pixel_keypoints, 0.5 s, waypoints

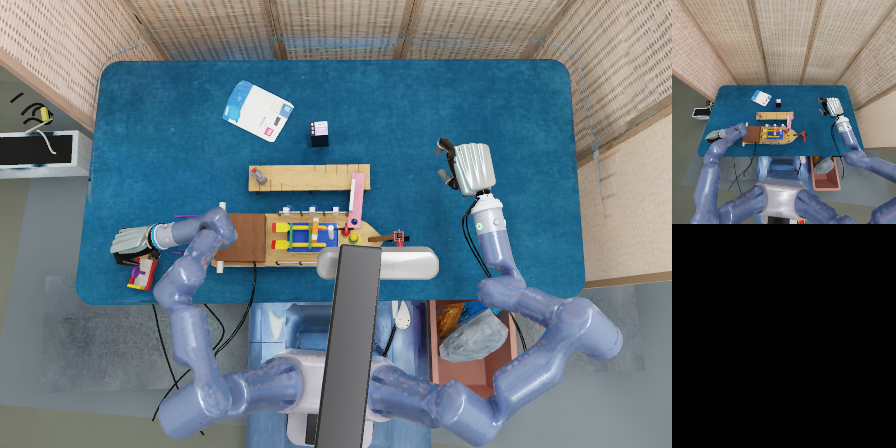R 229 -132 1130, -63 -10 77, -18 -95 -27, 29, tips -33 83 130, -32 134 132, -28 83 92, -42 84 79, -72 98 93. L -511 76 1373, 0 39 92, -99 -12 6, 40, tips 18 76 126, 15 138 127, 15 85 84, 29 85 71, 58 99 87. Camera 1422, 0 -17 -99

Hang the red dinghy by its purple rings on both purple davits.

R650411500605429501602392499i500500500l500500500 L285517458296541461303545462t500500500
